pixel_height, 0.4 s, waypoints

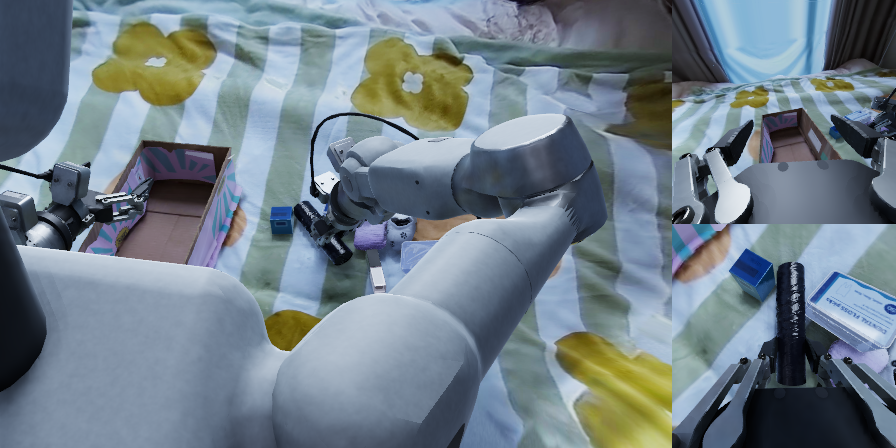R -7 979 812, -20 93 32, 85 0 53, 37. L -318 769 772, 30 27 92, 95 -1 -31, 100. Camera 1006, 1 75 66, 100 -1 0

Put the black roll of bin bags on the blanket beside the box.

R329234045500500500487
